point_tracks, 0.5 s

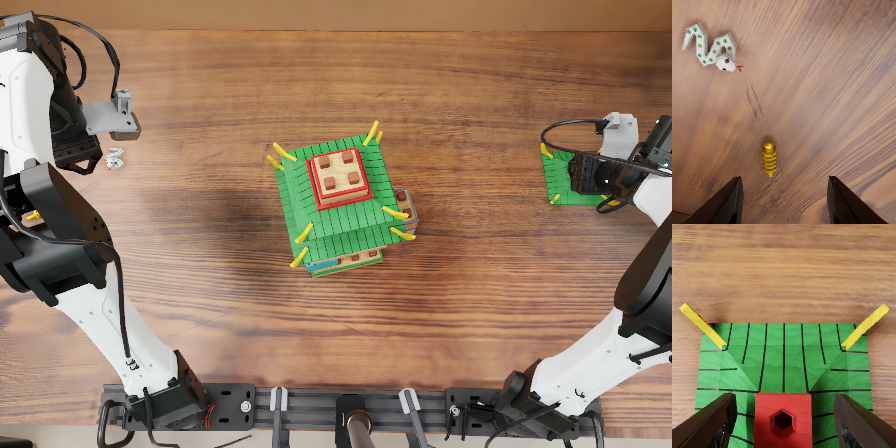R 452 -103 884, 1 -27 96, 100 1 -1, 46. L -411 -105 794, -20 41 89, 47 84 -28, 40. Camera 837, -1 -36 -93
0: (623.2, 178.7, 0.769)
1: (568.1, 166.9, 0.885)
2: (605.1, 167.1, 0.884)
10: (59.4, 113.4, 0.687)
11: (88.0, 173.8, 0.785)
12: (76.1, 144.2, 0.802)

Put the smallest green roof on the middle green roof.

0: (623.1, 178.7, 0.769)
1: (567.8, 166.9, 0.885)
2: (605.1, 167.1, 0.884)
10: (32.4, 123.5, 0.709)
11: (53.0, 185.4, 0.799)
12: (43.1, 156.3, 0.818)
